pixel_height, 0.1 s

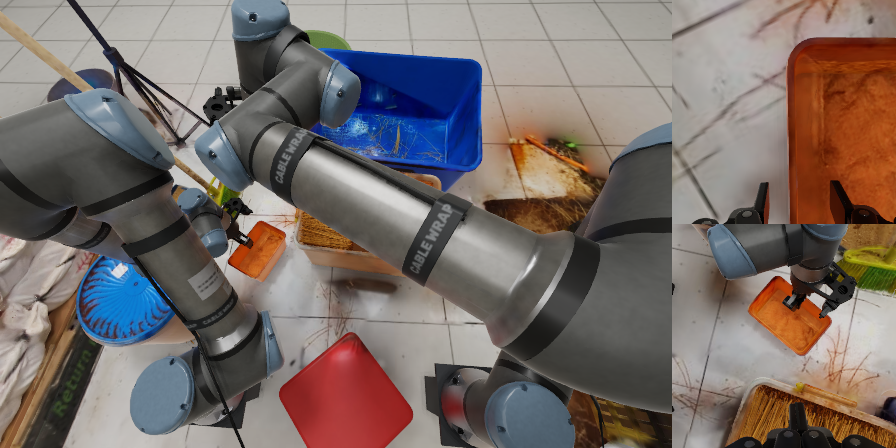R -166 498 387, -20 98 -4, -19 0 98, 0. L -358 926 389, 15 99 1, 86 -12 -50, 45. Camera 1015, -2 89 45, 100 3 0

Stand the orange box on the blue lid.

L245243089500500500460
